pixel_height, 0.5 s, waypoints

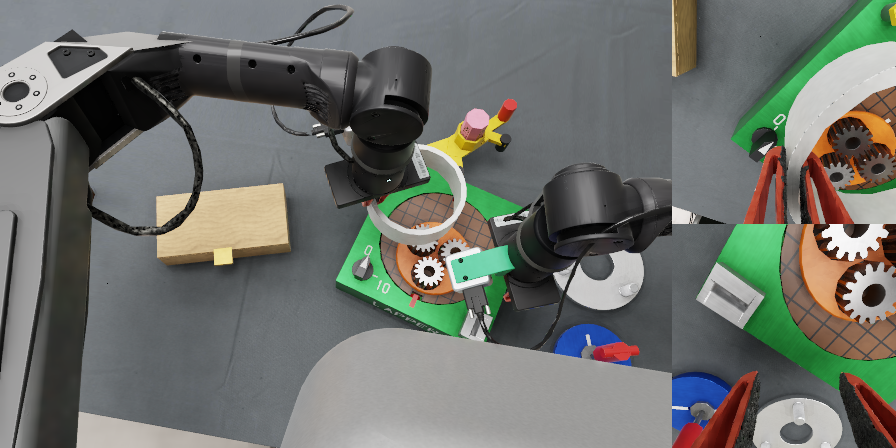R 216 656 151, -1 100 1, -20 -1 98, 45. L 46 623 236, 1 100 -1, 96 0 30, 7. Camera 787, 0 95 32, 100 0 0

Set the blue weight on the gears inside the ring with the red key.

R625344151500511498499 L402246124500529500493
